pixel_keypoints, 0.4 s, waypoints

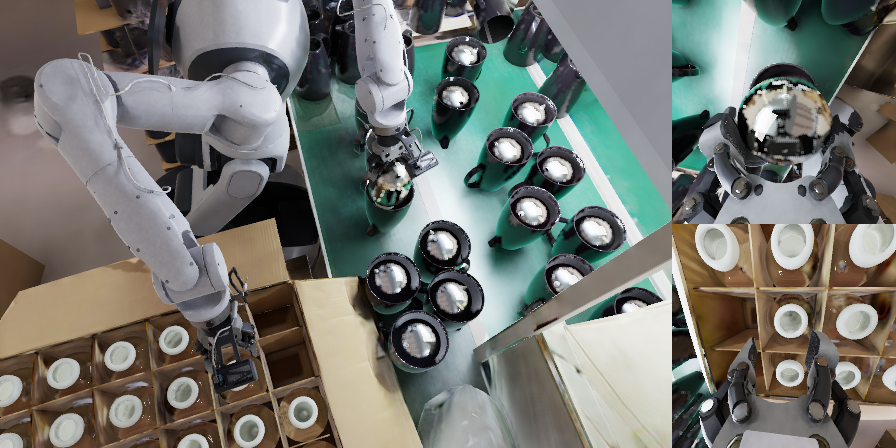R -194 262 833, 14 76 64, -95 29 -14, 68. L 137 -119 1066, 16 65 74, -83 50 -26, 105. Camera 1147, 0 -45 -89

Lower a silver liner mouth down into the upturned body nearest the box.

R378653516421697514373721513 L551371500542441505569416495
